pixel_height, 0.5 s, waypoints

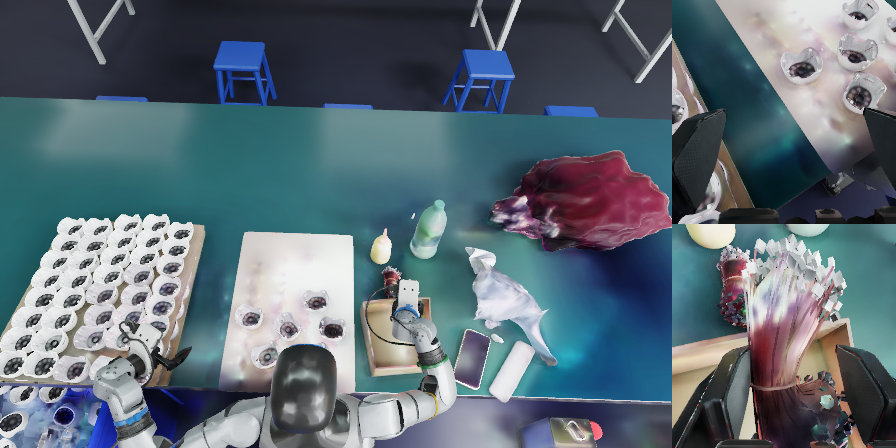R 230 1051 469, 25 68 69, 97 -18 -17, 49. L -360 948 321, 44 57 69, 85 -2 -52, 82. Camera 1180, 2 82 57, 100 -2 0

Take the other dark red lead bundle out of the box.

R371266116492485499459 L175340232
